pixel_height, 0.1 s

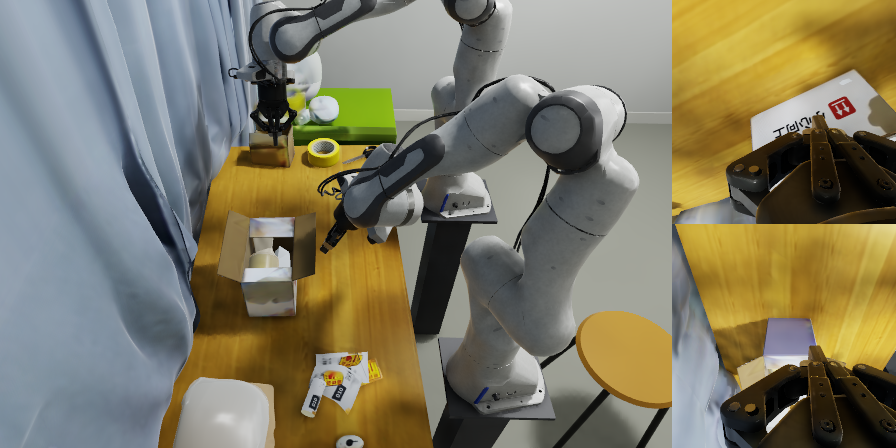R -166 790 1069, 2 94 -34, 100 0 4, 1. L -29 934 805, -47 88 -5, -34 -23 -91, 0. Camera 1084, 0 72 69, 100 0 0

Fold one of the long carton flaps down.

R276141294500500500499 L321249140504501500501
